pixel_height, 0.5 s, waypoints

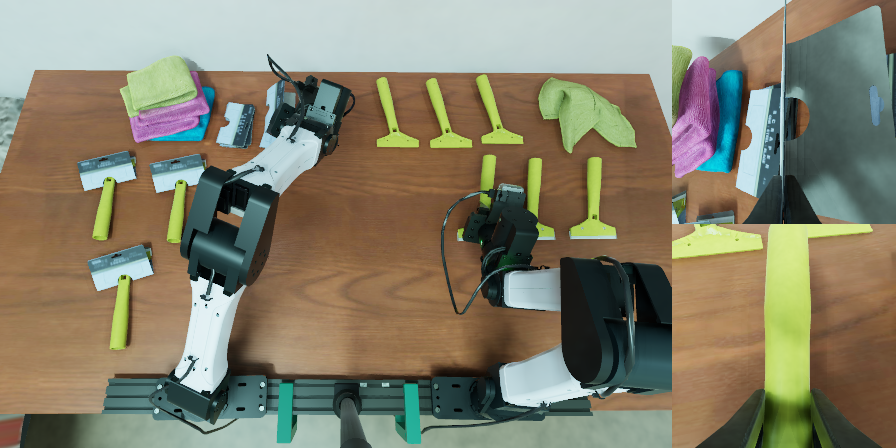R 331 749 308, 16 55 82, 98 0 -18, 22. L -118 700 492, -56 55 62, 71 71 1, 1. Camera 794, 1 94 34, 100 -1 0

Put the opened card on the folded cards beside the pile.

R484210035499501500478 L278123083499501500499
